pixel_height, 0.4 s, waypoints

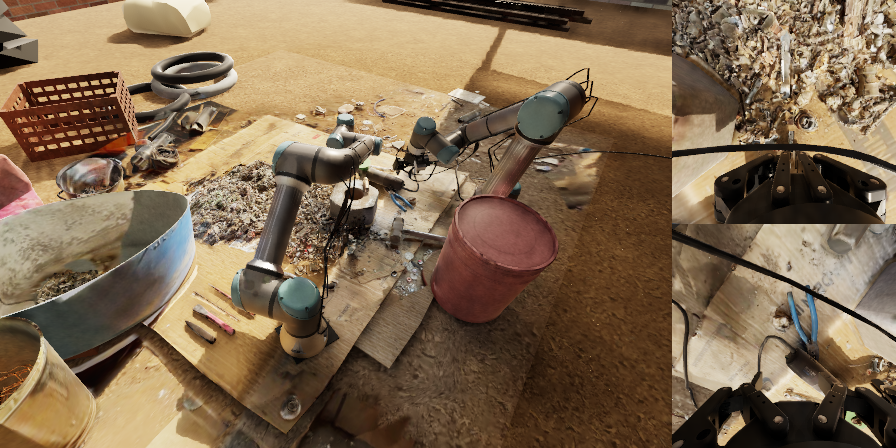R 318 928 1336, -5 93 36, -99 1 -16, 88. L 39 1022 1412, 0 100 -1, -41 1 91, 8. Camera 1042, 0 68 73, 100 0 0

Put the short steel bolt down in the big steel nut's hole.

R407173113 L345168088501500500492
